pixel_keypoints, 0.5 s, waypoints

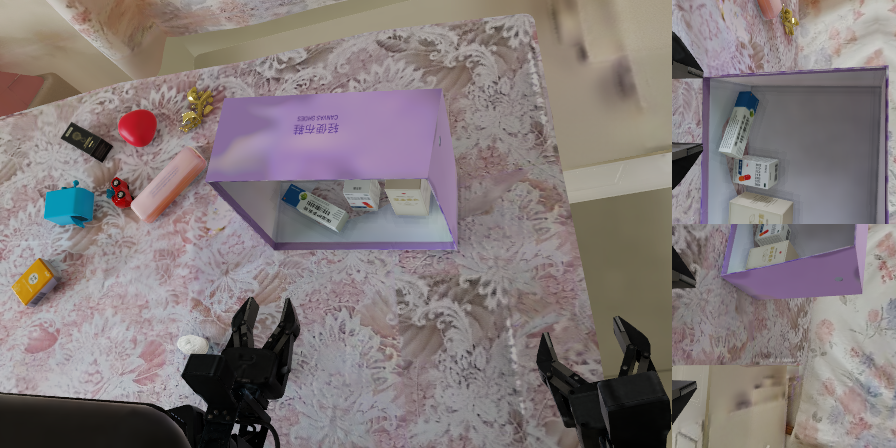R 272 124 666, -3 -67 74, 95 -26 -20, 69. L -92 120 853, 18 -80 58, 95 -1 -31, 50. Camera 890, -27 -30 -91

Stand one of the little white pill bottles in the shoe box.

R786817500702681501788652499 L310831520366715531321710530
